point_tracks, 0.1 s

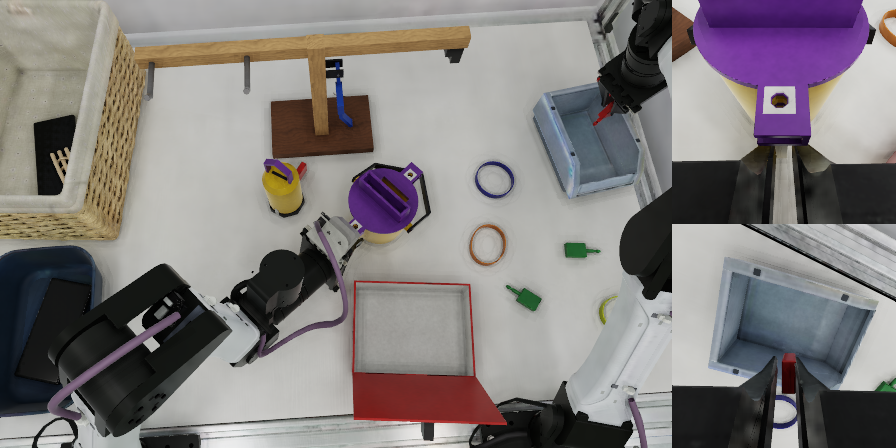R 428 -183 768, 44 8 89, 48 82 -31, 10. L 28 24 810, 70 -57 43, 70 67 -25, 8. Camera 811, -1 -33 -94
0: (621.4, 77.6, 0.661)
1: (609.5, 97.4, 0.773)
2: (622.4, 112.1, 0.764)
10: (299.2, 285.3, 0.758)
11: (359.7, 244.7, 0.806)
12: (347.1, 232.8, 0.813)

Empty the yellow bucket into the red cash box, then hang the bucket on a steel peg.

0: (622.0, 76.9, 0.660)
1: (612.3, 98.7, 0.770)
2: (620.8, 108.5, 0.764)
10: (299.1, 285.3, 0.758)
11: (357.8, 242.9, 0.807)
12: (349.0, 234.5, 0.812)
